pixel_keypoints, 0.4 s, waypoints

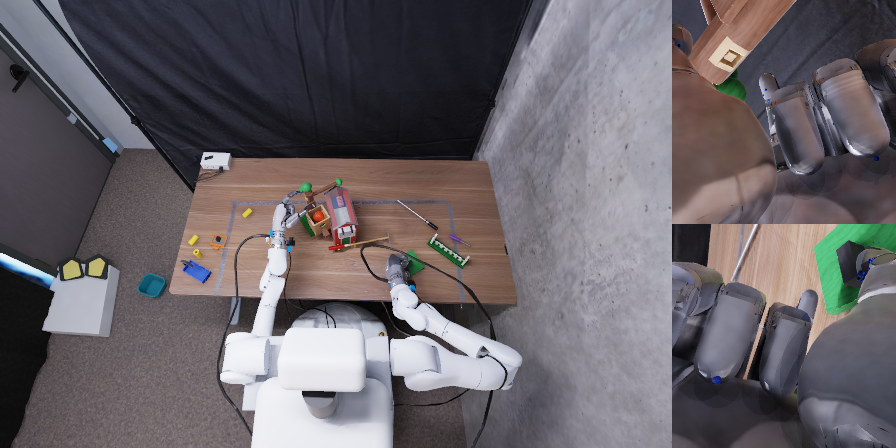R 292 168 1469, 74 -20 65, 51 79 -34, 38, tips -59 -138 235, -56 -186 235, -28 -145 135, -6 -146 132, 13 -153 122. L -127 -89 1402, 83 -43 35, -55 -72 43, 57, tips -76 134 219, -78 204 220, -37 152 123, -16 154 122, 3 162 113. Camera 1455, -2 -46 -89

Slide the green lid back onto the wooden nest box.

R551572500564549501574571498t500500500i500501500 L447478504469452502477468505r500500500
